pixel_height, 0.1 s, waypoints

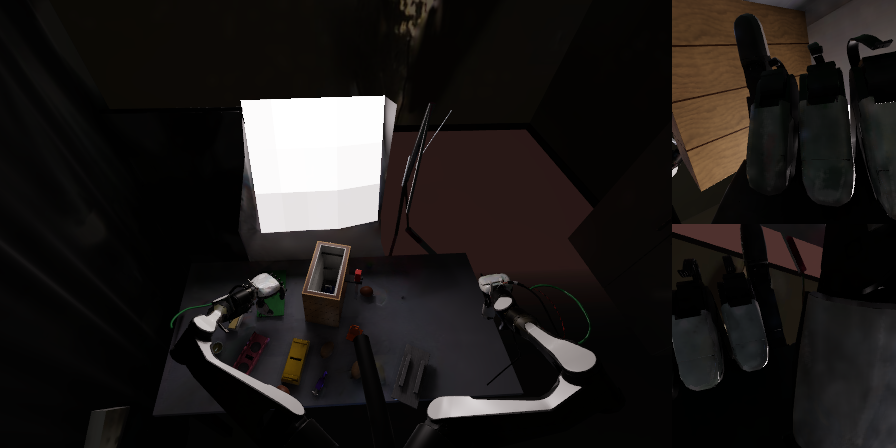R 527 969 509, 1 100 0, -28 0 -96, 66, tips 15 115 75, 16 25 82, 19 75 9, 38 72 0, 53 70 -9. L -218 1097 575, 53 82 -22, 52 -11 85, 51, tips 27 -113 71, 28 -36 74, 21 -77 4, 37 -74 -6, 52 -73 -17. Camera 1165, 1 74 67, 100 -1 0

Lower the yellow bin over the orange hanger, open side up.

R489305197501500500497t500500500i500500500 L287329066518574514529t499493500i499507501
